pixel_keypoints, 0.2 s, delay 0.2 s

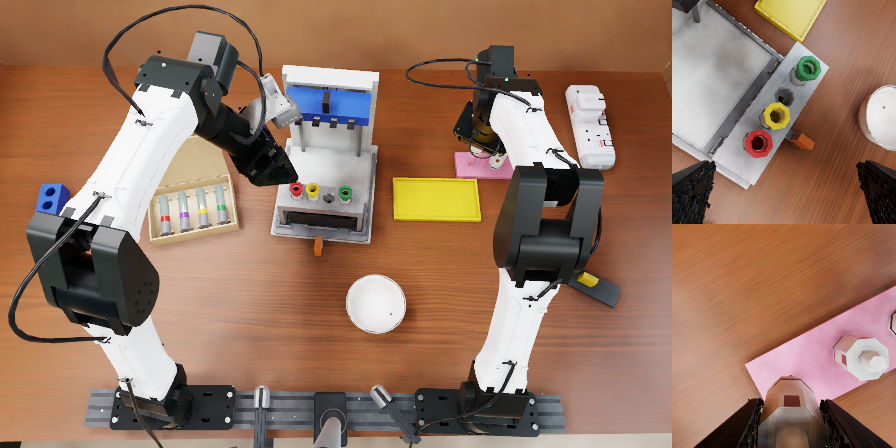R 286 -166 943, 17 9 98, 87 46 -20, 25. L -88 -99 772, 58 31 76, 45 65 -61, 70. Camera 886, 0 -41 -91

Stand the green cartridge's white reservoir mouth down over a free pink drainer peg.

R651351505639374501648381506 L433361533469453554469388529
